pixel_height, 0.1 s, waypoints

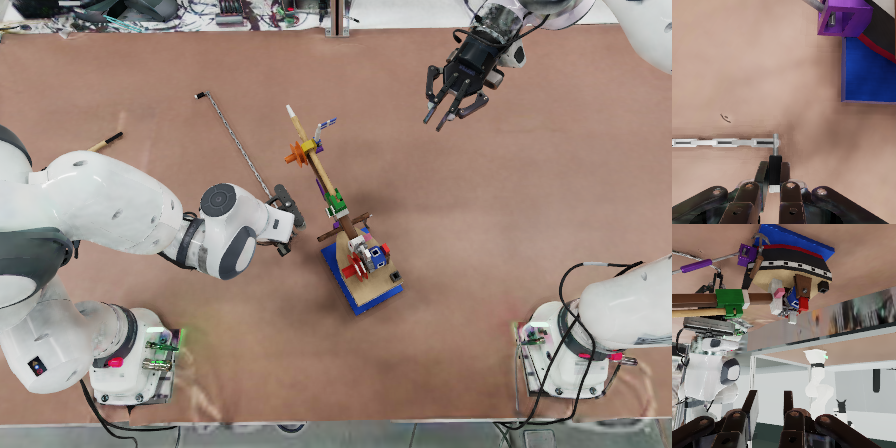R 190 668 459, -55 40 -74, 81 2 -59, 22. L -143 1003 322, 22 97 11, 52 -2 -86, 10. Camera 1042, -1 94 34, 100 1 0

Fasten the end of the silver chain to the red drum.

R435121374499499499499 L296233104499499498490
